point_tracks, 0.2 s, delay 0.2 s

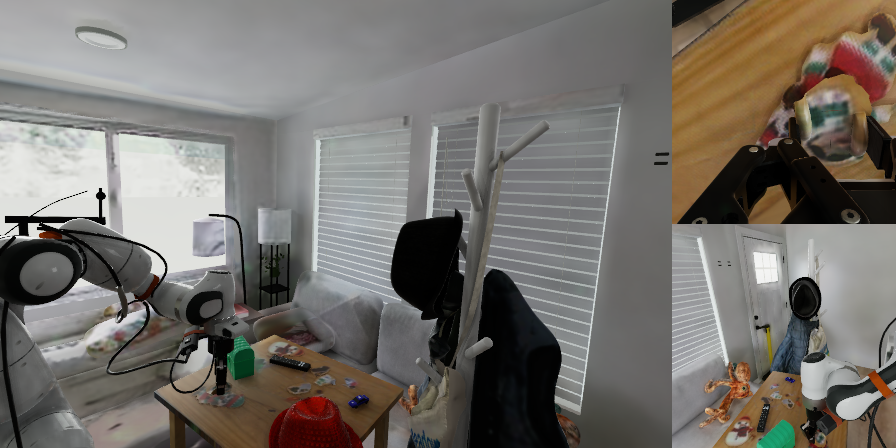R -346 486 983, -6 99 10, -35 -11 93, 50. Camera 647, 3 -99 -12
0: (221.1, 348.1, 0.972)
1: (220.5, 393.4, 0.951)
2: (220.0, 380.1, 1.016)

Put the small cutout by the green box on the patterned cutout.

0: (215.8, 353.3, 0.966)
1: (216.2, 397.6, 0.952)
2: (216.4, 385.6, 1.008)
